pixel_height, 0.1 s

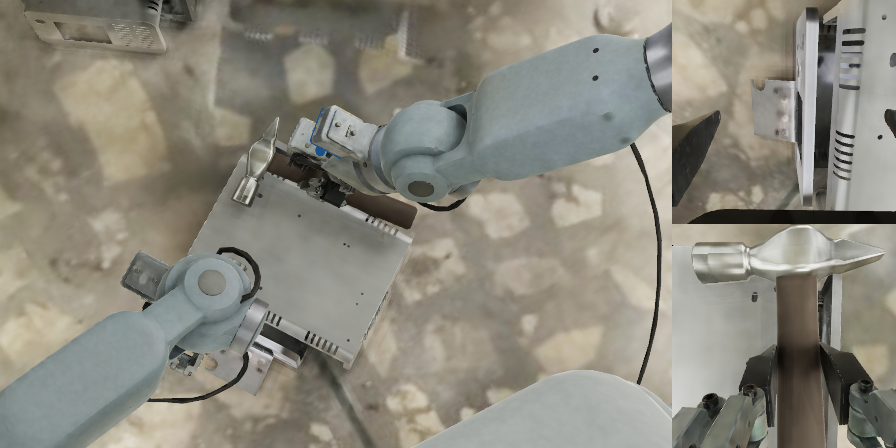R -37 1265 367, -43 88 17, 36 0 93, 28. L -158 1281 183, -10 99 8, 45 -3 89, 101. Camera 1434, 0 97 23, 100 0 0

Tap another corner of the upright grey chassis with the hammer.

R295201166500496503472 L209320153500500500501
